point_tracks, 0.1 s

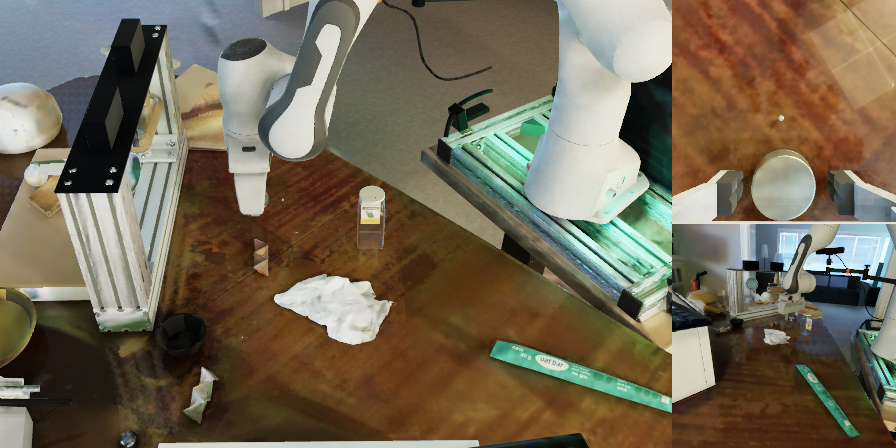R -138 -51 1307, 0 74 67, 3 67 -74, 60. Camera 855, 0 -74 -67
0: (251.6, 138.2, 1.226)
1: (257.6, 180.3, 1.336)
2: (255.6, 209.9, 1.277)

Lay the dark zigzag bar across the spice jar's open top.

0: (251.3, 136.9, 1.225)
1: (257.4, 179.2, 1.335)
2: (255.4, 208.7, 1.276)
